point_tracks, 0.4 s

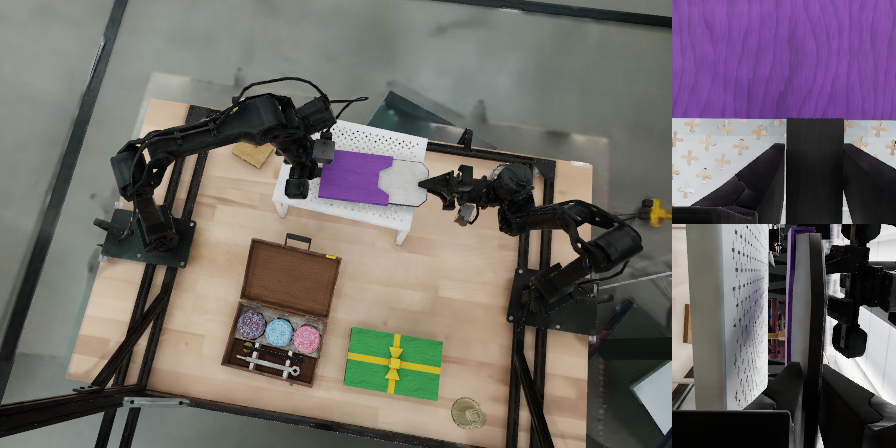R 196 -87 1023, -99 -11 3, 0 -27 -96, 5. L -51 -120 1023, 30 30 90, -13 95 -27, 20. Camera 1147, 0 -27 -96
0: (477.3, 190.7, 1.019)
1: (422.6, 187.1, 1.035)
2: (424.6, 183.2, 1.011)
10: (292.2, 146.0, 0.915)
11: (311.9, 178.6, 1.018)
12: (314.4, 162.2, 1.028)

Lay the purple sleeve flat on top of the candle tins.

0: (471.2, 189.8, 1.018)
1: (416.7, 185.7, 1.032)
2: (418.3, 182.5, 1.012)
10: (310.5, 148.0, 0.912)
11: (329.0, 176.2, 1.018)
12: (330.2, 168.0, 1.024)
